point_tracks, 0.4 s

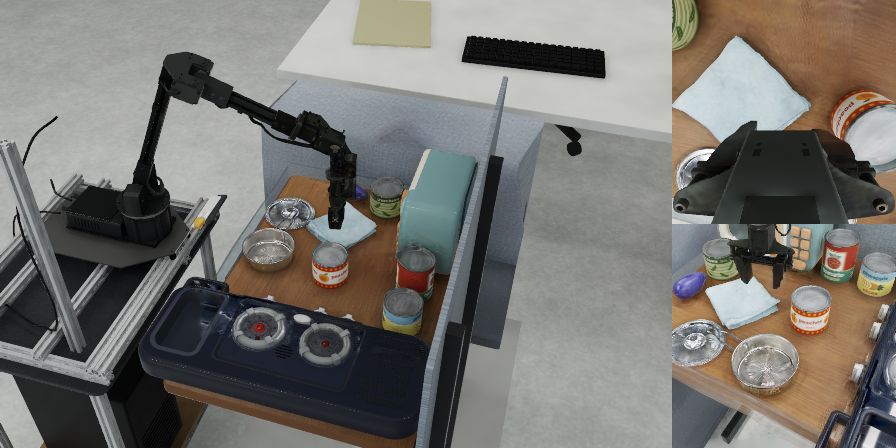R 1 -18 1356, 1 75 67, -4 67 -74, 41. Camera 956, 0 -75 -66
0: (335.6, 163.0, 1.277)
1: (337.0, 204.0, 1.379)
2: (335.7, 225.5, 1.334)

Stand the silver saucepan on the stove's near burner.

0: (286.2, 183.9, 1.235)
1: (282.9, 229.0, 1.329)
2: (295.4, 244.4, 1.298)
